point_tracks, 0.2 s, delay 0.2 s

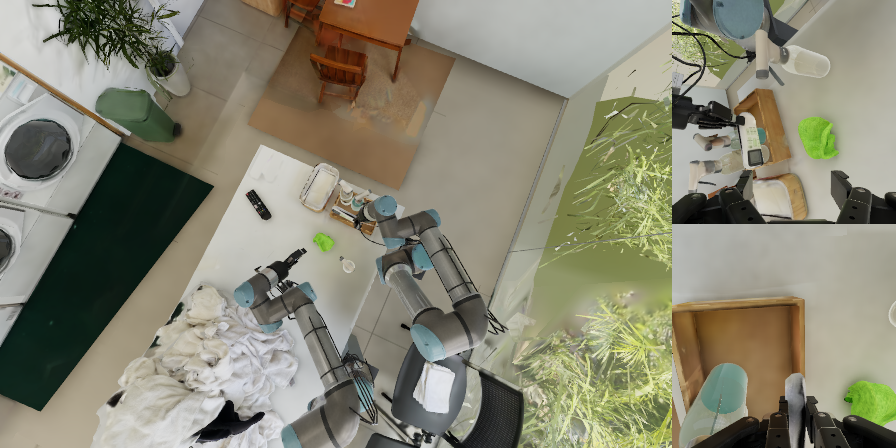R 93 -24 1440, -30 14 94, -45 85 -27, 18. L -146 128 1297, 52 -36 77, -53 58 63, 73. Camera 1551, 0 -15 -99
0: (367.0, 214.0, 1.327)
1: (358.5, 215.1, 1.445)
2: (354.9, 222.2, 1.435)
10: (280.5, 269.6, 1.204)
11: (294.8, 261.3, 1.326)
12: (305.2, 249.5, 1.268)

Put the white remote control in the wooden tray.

0: (368.3, 212.4, 1.325)
1: (359.6, 215.0, 1.442)
2: (357.8, 219.0, 1.437)
10: (280.5, 269.5, 1.204)
11: (294.8, 261.3, 1.326)
12: (305.3, 249.4, 1.267)
